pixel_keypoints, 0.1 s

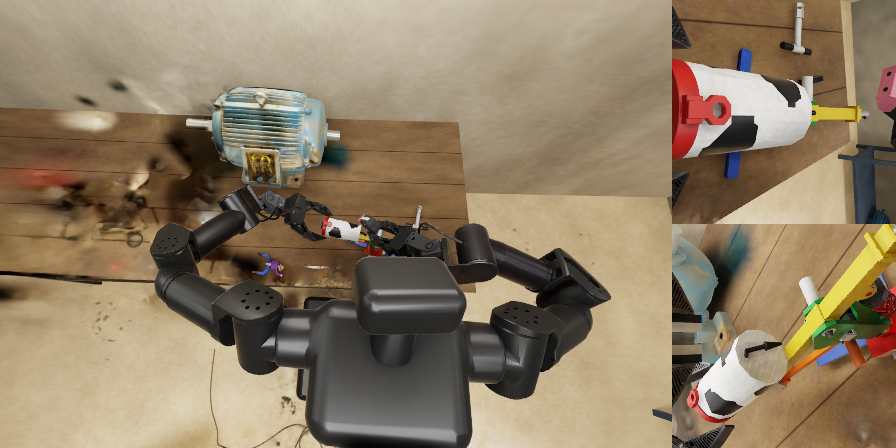R 127 21 931, -52 -26 81, -68 70 -21, 34. L -29 12 1054, 80 35 49, -23 93 -29, 83. Camera 1179, 0 -29 -96

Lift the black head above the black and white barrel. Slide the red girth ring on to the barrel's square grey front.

R565527500542506496537512504 L464487500488527499495483502
